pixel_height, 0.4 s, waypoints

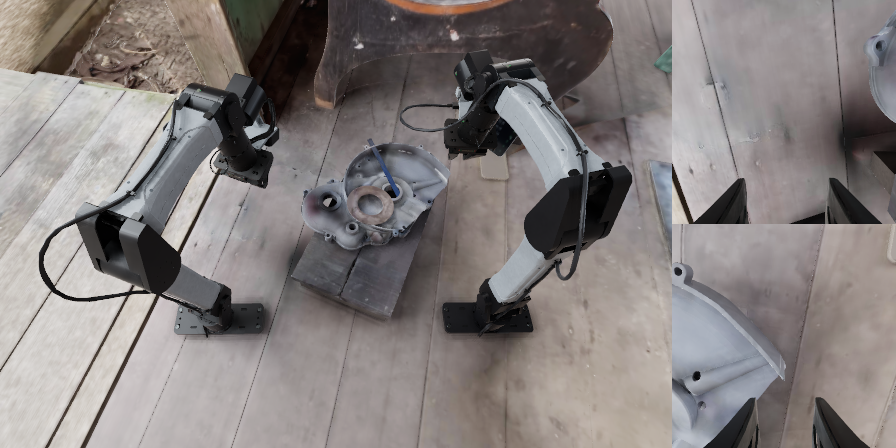R 278 642 524, 1 99 17, 100 0 -6, 30. L -177 635 449, 6 99 14, 93 0 -37, 41. Camera 850, 0 88 47, 100 0 0

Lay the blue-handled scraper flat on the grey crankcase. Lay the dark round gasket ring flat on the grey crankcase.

done
